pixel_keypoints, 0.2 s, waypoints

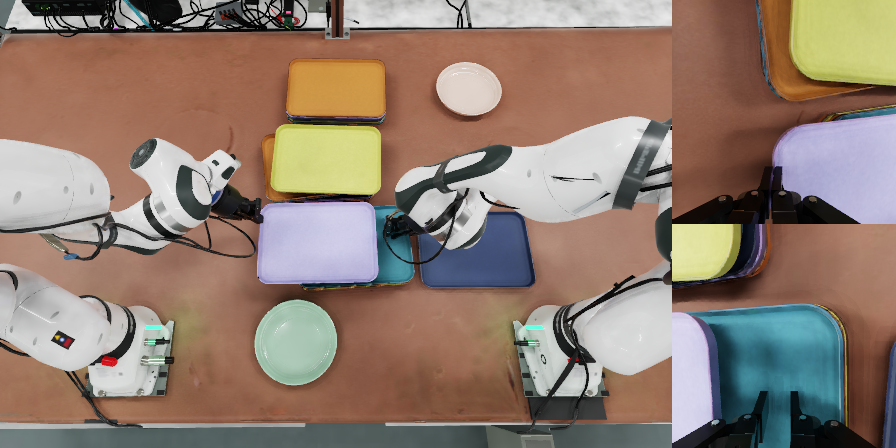R 144 26 1056, -45 32 84, 90 15 42, 22. L -200 -14 1031, 44 32 84, 90 -18 -40, 4. Camera 1043, -1 -36 -93

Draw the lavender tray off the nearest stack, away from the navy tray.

R583495503548516502564519504 L390464495423489497419491494
